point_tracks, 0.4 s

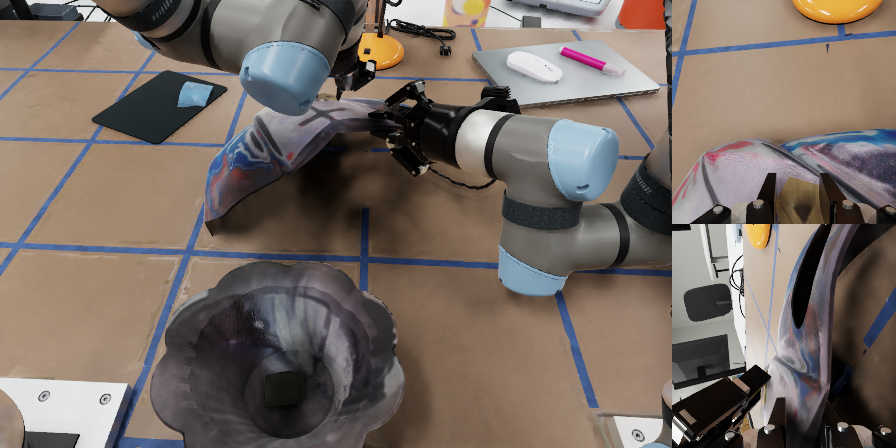R 63 -152 678, -61 -28 74, 14 88 45, 22. L -13 -214 723, -5 17 98, 99 13 2, 30. Camera 481, -1 -68 -73
0: (441.1, 133.6, 0.589)
1: (377.1, 108.8, 0.668)
2: (379.7, 136.2, 0.687)
10: (330.2, 49.0, 0.605)
11: (343.3, 92.4, 0.724)
12: (312.1, 88.2, 0.723)

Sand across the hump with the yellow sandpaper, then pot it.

0: (441.1, 133.6, 0.589)
1: (377.8, 116.0, 0.673)
2: (379.0, 129.3, 0.682)
10: (340.1, 49.4, 0.615)
11: (339.6, 93.6, 0.732)
12: (327.0, 91.4, 0.731)
